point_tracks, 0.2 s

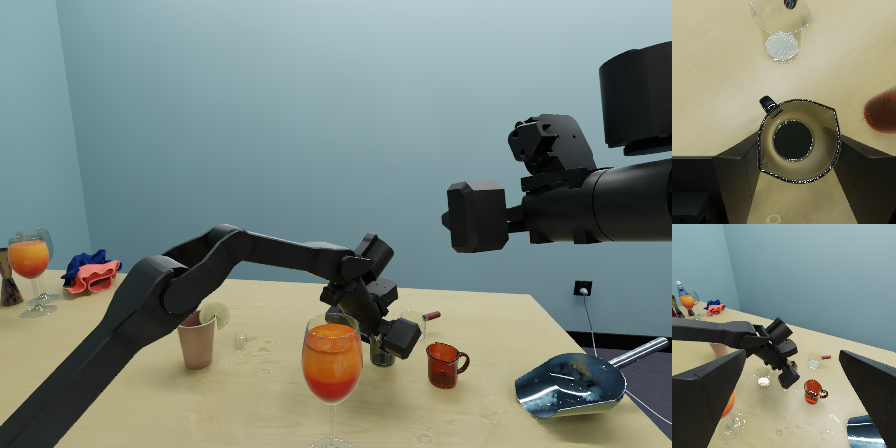R 167 -8 414, -35 4 94, 93 -7 35, 86. L 90 236 705, 40 72 56, 71 14 -69, 48. Camera 413, 0 -98 -20
0: (586.6, 208.8, 0.302)
1: (443.6, 220.5, 0.396)
2: (516.9, 214.6, 0.433)
10: (359.6, 308.9, 0.638)
11: (396.6, 352.0, 0.682)
12: (368.6, 339.2, 0.729)

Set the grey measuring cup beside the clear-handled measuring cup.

0: (586.5, 209.0, 0.302)
1: (443.6, 220.7, 0.396)
2: (516.8, 214.7, 0.433)
10: (359.2, 311.5, 0.640)
11: (394.9, 353.9, 0.685)
12: (369.7, 342.4, 0.728)
